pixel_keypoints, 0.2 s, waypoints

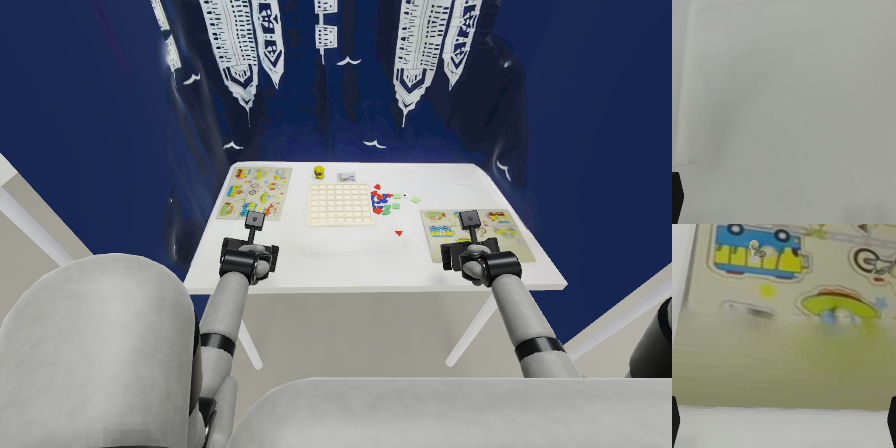R 342 72 813, 12 -6 99, 98 -14 -12, 89. L -225 76 814, -16 -3 99, 97 18 16, 89. Base. Camera 703, 0 -70 -71

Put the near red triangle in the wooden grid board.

R641551500 L411551500436547499399537501 B510502500
